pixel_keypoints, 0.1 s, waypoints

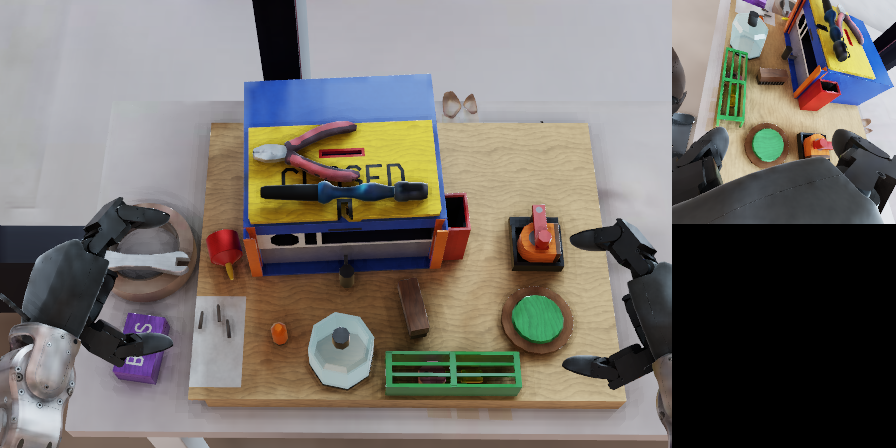R 217 68 808, -72 -1 69, 7 -100 5, 95, tips -17 19 126, -20 128 124, -47 34 57. L -156 49 809, 90 0 44, -4 -100 7, 95, tips 36 23 118, 36 134 125, 51 33 44. Camera 892, -1 -45 -89

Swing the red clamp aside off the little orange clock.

R827577493726680516726496527
